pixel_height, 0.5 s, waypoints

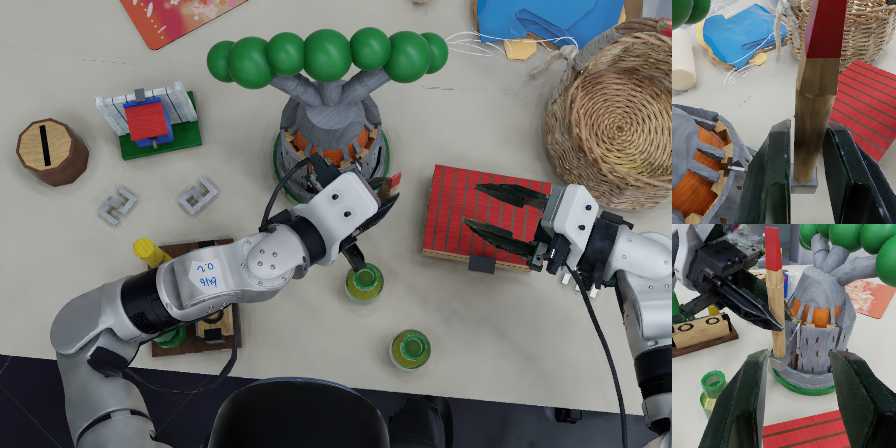R 144 727 197, -91 14 39, 39 0 92, 32. L 56 755 224, 74 36 57, 57 10 -81, 14. Camera 917, 0 97 24, 100 0 0

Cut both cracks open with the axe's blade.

R478208190500500500501 L389200132500502501486
